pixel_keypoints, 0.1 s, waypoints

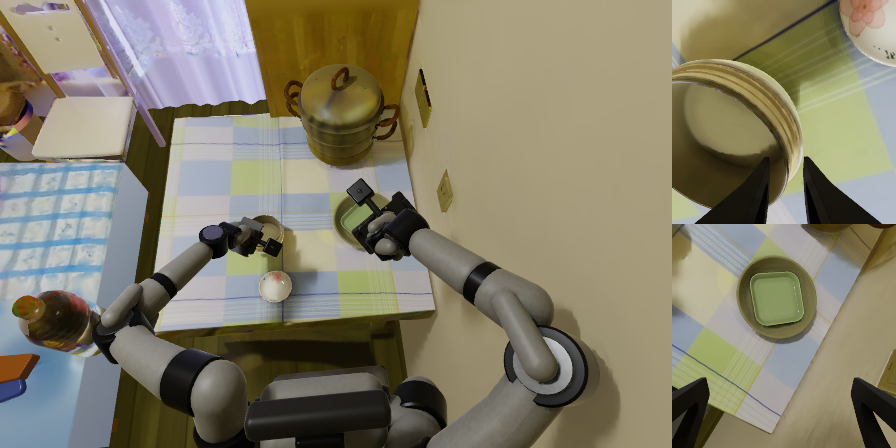R 101 -9 895, -6 -11 99, 76 -65 -3, 89. L -245 62 1173, 8 31 95, -41 88 -25, 21. Camera 1161, -1 -46 -89

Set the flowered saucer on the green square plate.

R554504500 L401518454411547457419524460
